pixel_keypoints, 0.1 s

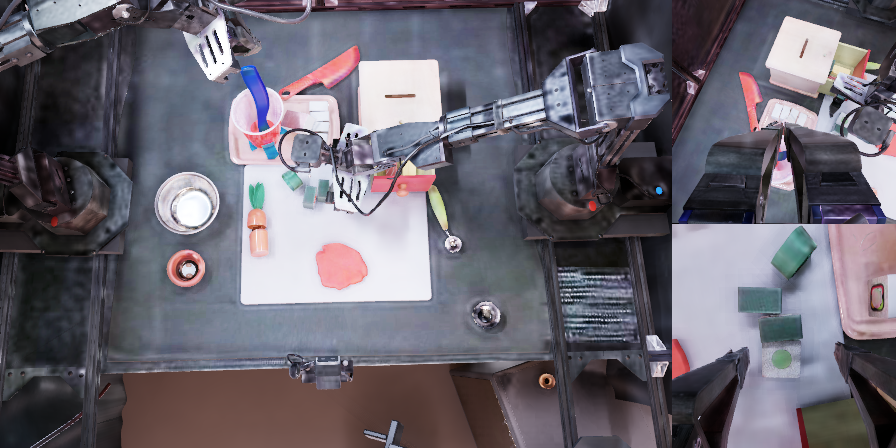R -5 -80 1045, -38 15 91, 13 -97 21, 62. L -118 -255 806, 57 -3 82, 36 91 -22, 0. Camera 1070, 1 -24 -97

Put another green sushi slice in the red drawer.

R519415502489474498494407502 L353203500420244500416227500
